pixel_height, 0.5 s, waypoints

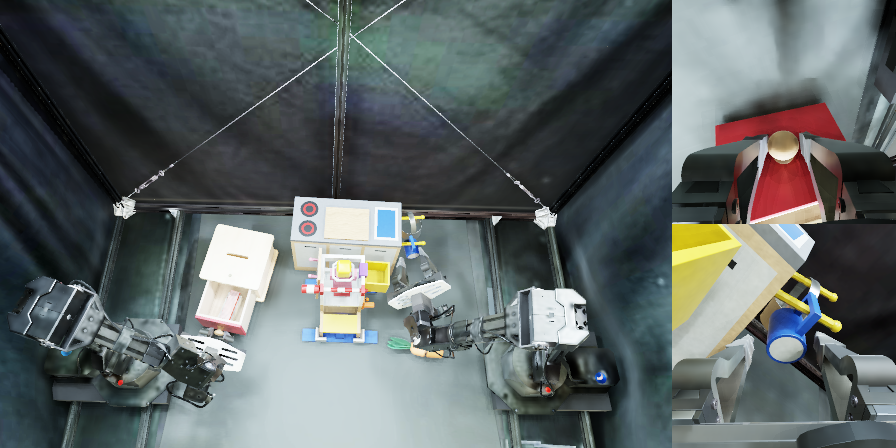R 210 1106 456, -1 21 98, 75 -65 15, 50. L -259 1190 285, -10 84 53, -94 -25 22, 23. Camera 1245, 2 90 44, 100 -2 0

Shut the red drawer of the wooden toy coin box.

R412256139500500500501 L224317054500500501477
